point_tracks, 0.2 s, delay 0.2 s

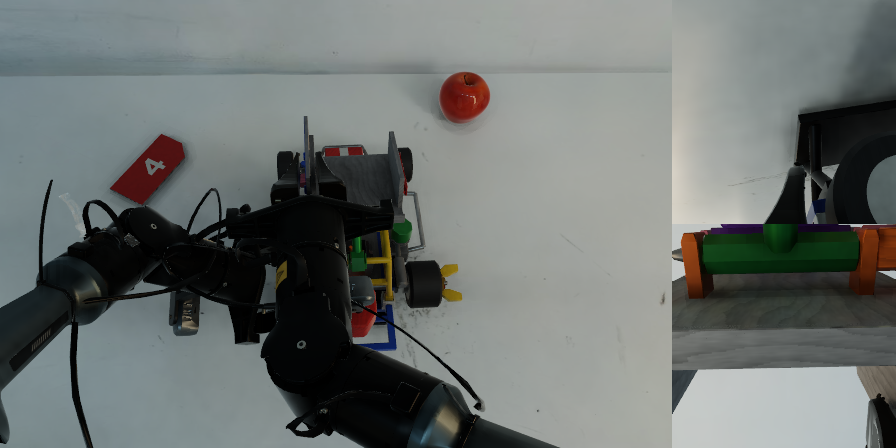R -27 -53 533, -6 -70 71, -100 6 -3, 14. L -59 82 678, 60 27 75, -5 -93 37, 69. Camera 684, 0 -53 -85
0: (312.0, 262.5, 0.448)
1: (325.5, 168.3, 0.534)
2: (290.8, 170.2, 0.533)
10: (213.6, 270.6, 0.587)
11: (287.9, 256.4, 0.694)
12: (289.2, 326.8, 0.661)

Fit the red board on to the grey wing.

0: (312.0, 259.3, 0.443)
1: (324.0, 163.2, 0.527)
2: (290.1, 165.0, 0.526)
10: (213.6, 270.6, 0.587)
11: (287.9, 256.2, 0.694)
12: (289.2, 326.9, 0.661)
